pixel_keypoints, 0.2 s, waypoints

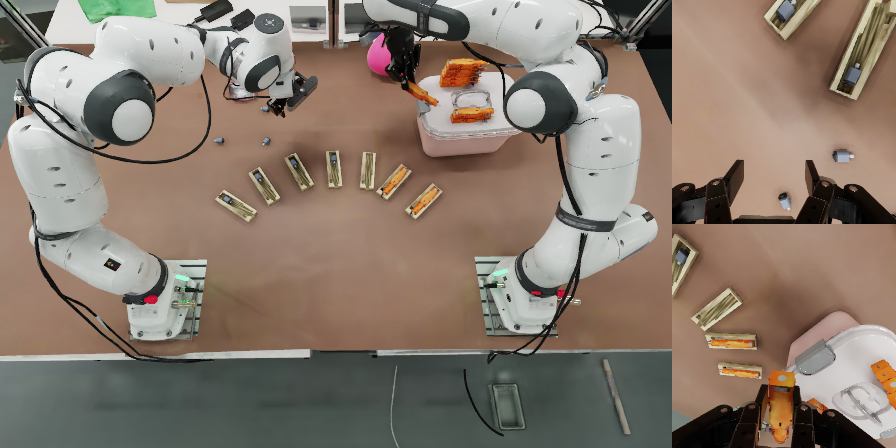R 214 -412 1026, 33 62 71, 66 -69 29, 24. L -156 -384 1156, 1 24 97, -66 73 -18, 62. Camera 1052, 0 -38 -93

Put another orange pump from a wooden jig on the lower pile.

R585245487592302498594295492 L429270534430325523442294533
